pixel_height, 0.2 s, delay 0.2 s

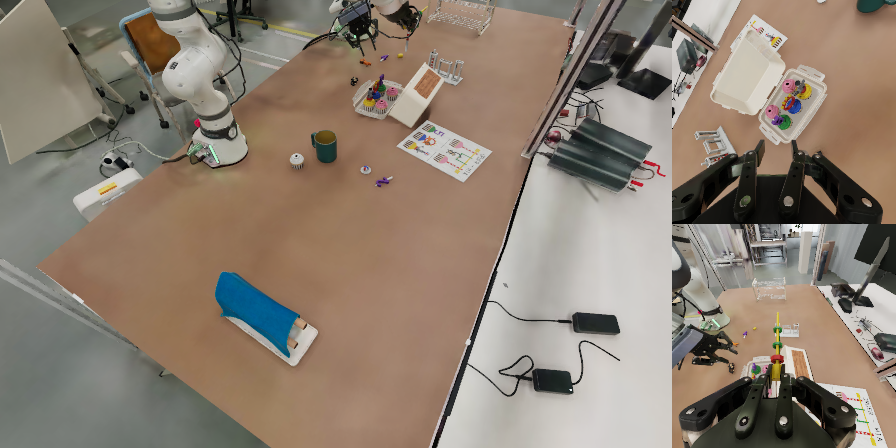R 210 491 1131, 43 67 61, 82 0 -58, 17. L 112 681 1361, 39 89 -25, -92 38 -12, 46. Camera 858, -2 81 59, 100 3 0

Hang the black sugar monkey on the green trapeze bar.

R407025366500500500484 L361059123519524514500
